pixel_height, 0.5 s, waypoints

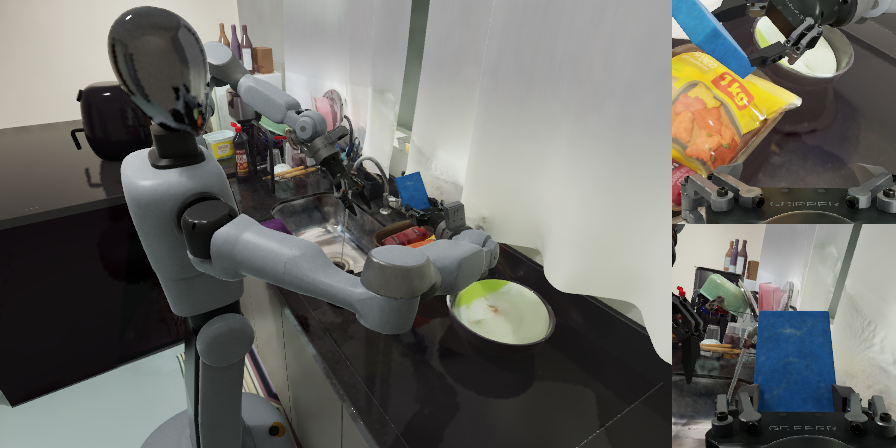R 228 514 1001, -24 7 97, 95 -18 25, 62. L 81 540 986, 54 68 -51, -48 -25 -84, 99. Camera 758, 0 51 86, 100 0 0

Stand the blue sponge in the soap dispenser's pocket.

R416201244500500500498 L381179296459440496501
